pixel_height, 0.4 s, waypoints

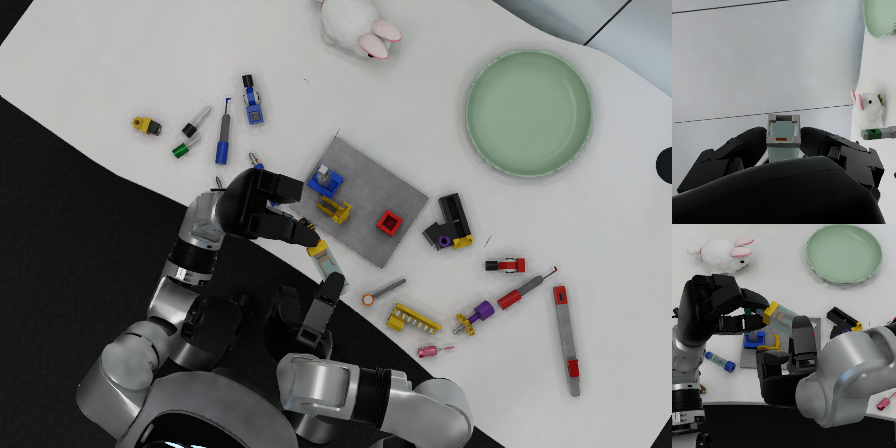R -5 1110 14, 39 1 92, -10 99 3, 23, tips -10 59 134, -11 91 131, -47 33 64. L -33 1109 63, 93 10 -35, 8 -100 -6, 31, tips 6 62 125, 8 100 132, 44 39 55. Camera 1392, 0 100 7, 100 0 0

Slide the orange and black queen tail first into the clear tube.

R333278281500500499477t500500500i500501500m500500500 L309236285499500500507t500501500i500499500
